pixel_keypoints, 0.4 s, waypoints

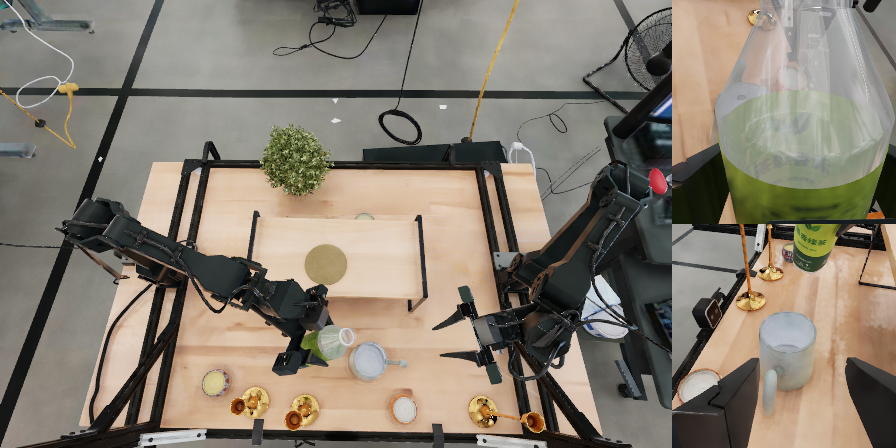R 213 235 695, -88 34 32, -20 -90 38, 45. L -16 243 685, 68 64 36, -30 69 -66, 62. Camera 928, 0 -42 -91

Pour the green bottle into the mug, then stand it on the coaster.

R667653500611702498600648501 L454644518493708537499680496
